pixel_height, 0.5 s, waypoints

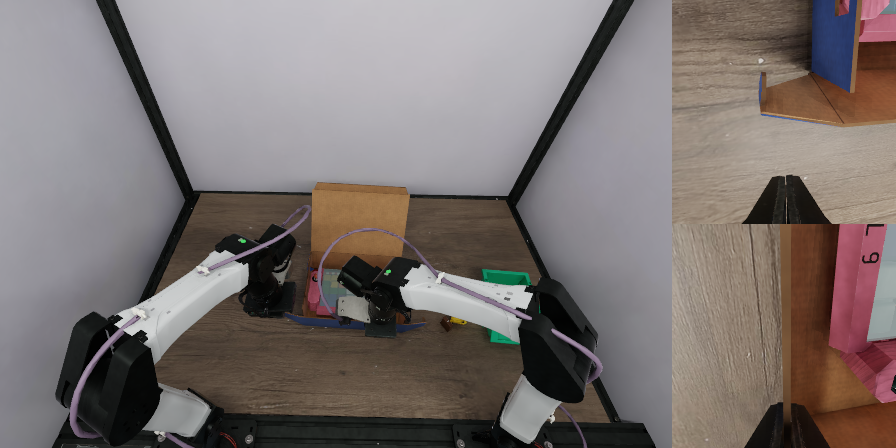R 108 728 356, 3 98 20, 7 -20 98, 3. L -115 686 356, 16 98 6, 98 -16 -7, 0. Camera 804, 1 73 68, 100 -1 0

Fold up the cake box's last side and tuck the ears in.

R377320072471501502497 L281314118500500500501
